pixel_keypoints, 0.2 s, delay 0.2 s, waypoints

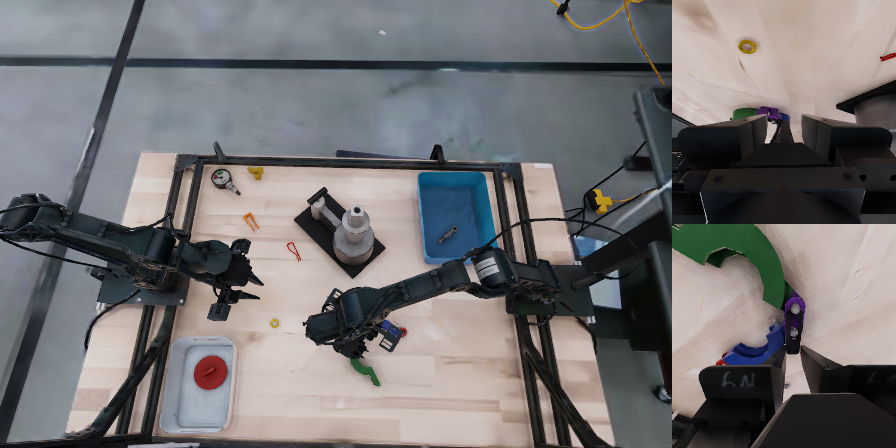R 67 231 989, 9 27 96, -84 -50 22, 15. L -182 152 941, 68 44 59, 20 -88 42, 27. Camera 1031, 1 -42 -91

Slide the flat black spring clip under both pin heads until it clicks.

R525641499531649501523642497 L376570500423586499418612503
